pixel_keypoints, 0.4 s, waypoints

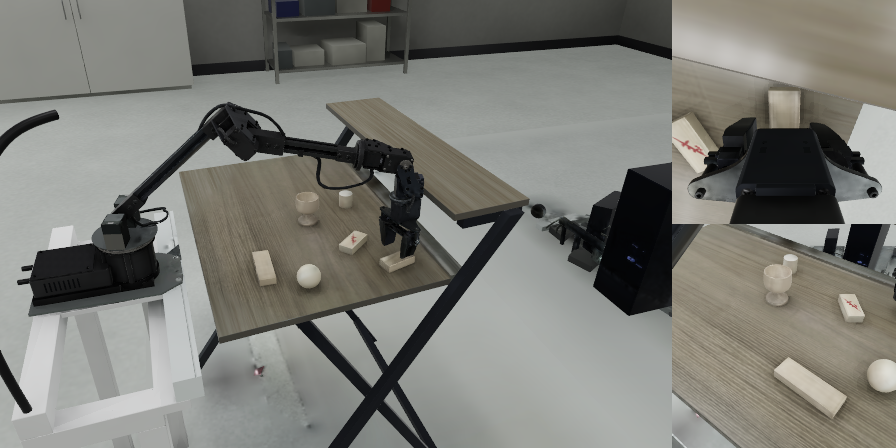R 109 36 957, -1 86 51, 56 43 -71, 48. Camera 554, 0 -87 -50

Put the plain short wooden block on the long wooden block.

R563464517547538517572565514
